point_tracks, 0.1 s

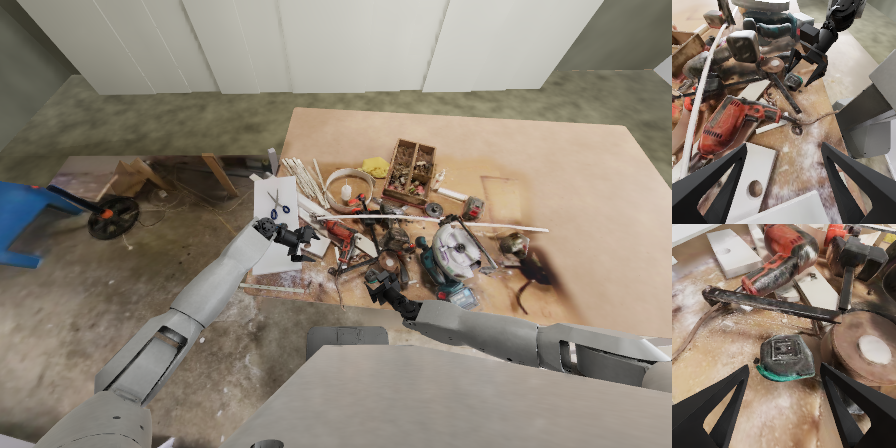R 166 237 904, -43 -32 85, 83 -51 23, 84. L -80 97 825, 77 40 50, -17 88 -43, 88. Base. Camera 949, -1 -44 -90
0: (394.3, 297.8, 0.803)
1: (365.7, 287.6, 0.892)
2: (385.2, 273.6, 0.916)
10: (287.4, 237.8, 0.765)
11: (312.0, 262.8, 0.802)
12: (318.1, 236.4, 0.849)
base: (0.000, 0.000, 0.000)

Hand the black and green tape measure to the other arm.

0: (393.7, 297.7, 0.806)
1: (365.1, 287.6, 0.895)
2: (384.8, 273.4, 0.919)
10: (297.4, 235.8, 0.759)
11: (319.0, 263.7, 0.791)
12: (328.1, 237.6, 0.837)
